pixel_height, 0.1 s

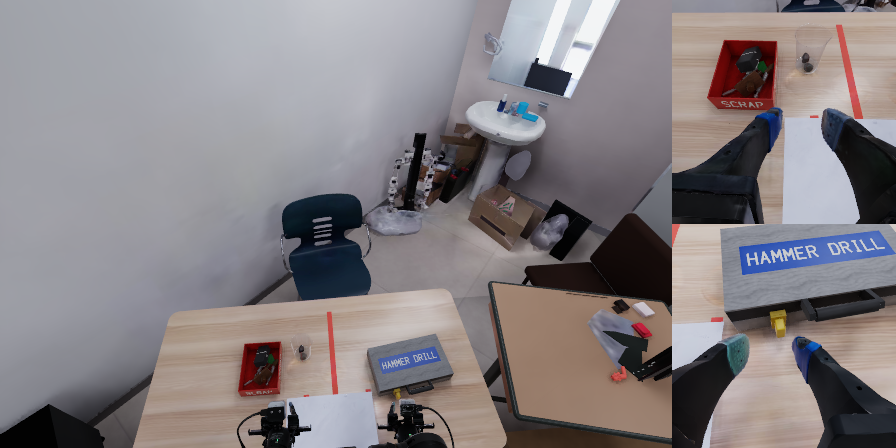R 197 1163 340, -1 52 86, 100 -1 2, 35. L -162 1055 307, -5 48 88, 100 -1 6, 33. Camera 1256, -1 71 70, 100 1 0

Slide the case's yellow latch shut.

R398401152503496500501 L283405201500500500501
